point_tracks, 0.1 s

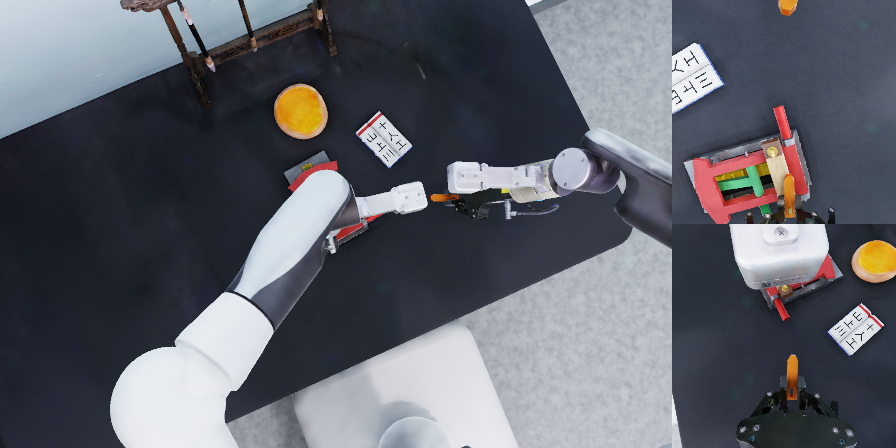R 198 -46 1186, -62 11 77, -3 -99 12, 11. L -18 9 1218, -1 11 99, 27 96 -10, 11. Camera 1274, 0 -12 -99
0: (510.2, 186.6, 1.093)
1: (453.0, 206.4, 1.184)
2: (452.1, 188.0, 1.188)
10: (325.3, 221.6, 1.099)
11: (328.1, 237.8, 1.217)
12: (323.3, 220.6, 1.220)

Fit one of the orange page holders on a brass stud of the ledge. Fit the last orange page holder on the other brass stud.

0: (510.2, 186.6, 1.093)
1: (452.8, 203.0, 1.185)
2: (452.2, 191.4, 1.187)
10: (325.4, 221.4, 1.099)
11: (329.0, 241.3, 1.216)
12: (322.4, 217.1, 1.221)
